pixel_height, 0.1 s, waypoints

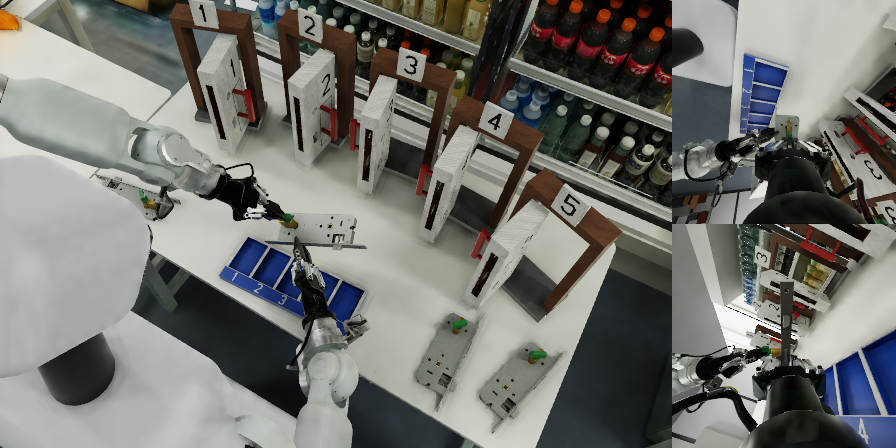R -81 1061 577, -25 -1 97, 39 91 11, 20. L -113 1009 610, 66 75 4, 14 -18 97, 9. Camera 1179, 0 86 51, 100 0 0

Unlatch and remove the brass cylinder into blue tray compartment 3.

R299243117500500500480 L281214181500500500491
